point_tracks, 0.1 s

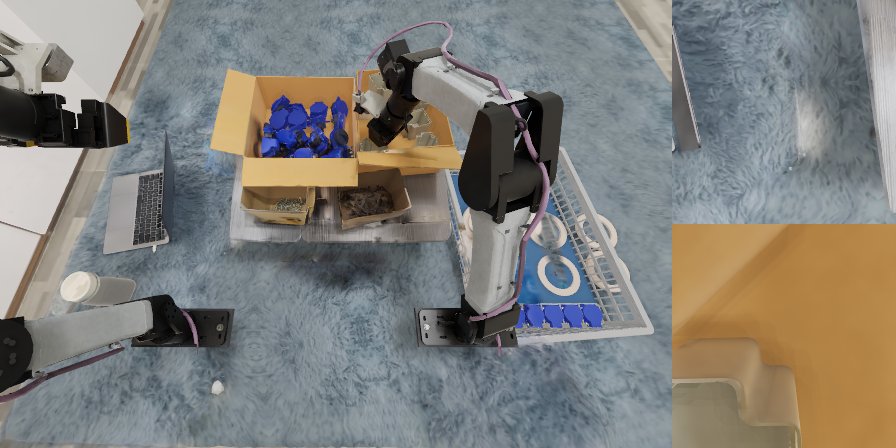R 112 -224 691, -18 20 96, 66 -70 27, 4. L -385 -141 408, 3 -10 99, 100 0 -3, 94. Camera 618, -1 -38 -93
0: (396.7, 111.4, 0.576)
1: (375.5, 142.2, 0.688)
2: (381.1, 136.7, 0.694)
10: (-15.3, 107.1, 0.288)
11: (125.7, 133.5, 0.406)
12: (54.8, 134.0, 0.409)

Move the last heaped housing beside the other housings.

0: (396.6, 111.3, 0.577)
1: (375.8, 142.1, 0.689)
2: (380.7, 137.3, 0.695)
10: (-15.3, 107.2, 0.288)
11: (125.7, 133.6, 0.406)
12: (54.8, 134.1, 0.409)
